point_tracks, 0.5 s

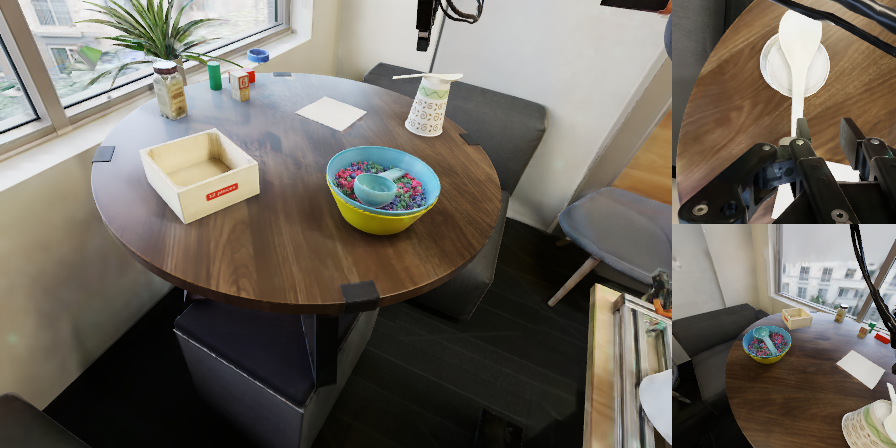R 174 -360 740, 0 77 64, -30 61 -73, 29. Camera 393, 10 -74 -67
0: (433.6, -30.1, 0.663)
1: (425.1, 39.6, 0.758)
2: (421.8, 46.0, 0.722)

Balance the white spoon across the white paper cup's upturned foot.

0: (433.9, -27.8, 0.662)
1: (427.0, 41.6, 0.757)
2: (423.7, 48.2, 0.722)
